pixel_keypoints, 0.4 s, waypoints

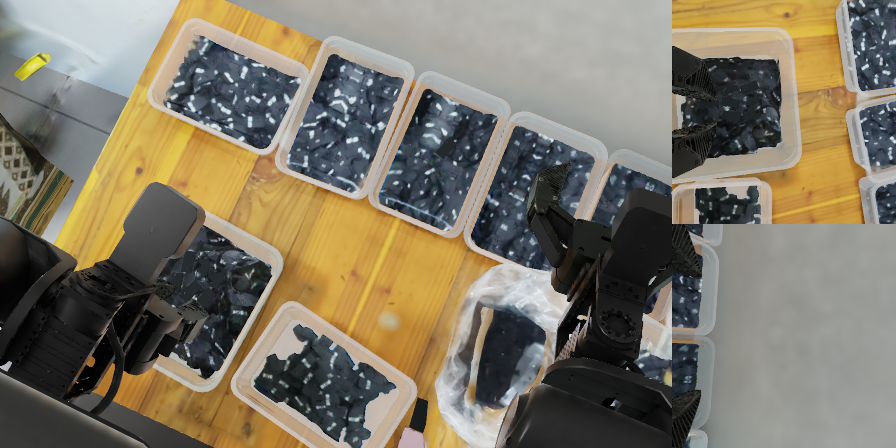R 286 -53 856, 30 -66 69, 94 33 -10, 95. L -161 78 850, 14 -3 99, 83 54 -10, 21. Camera 960, 0 -19 -98

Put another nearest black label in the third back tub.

L268670506335660505299623505
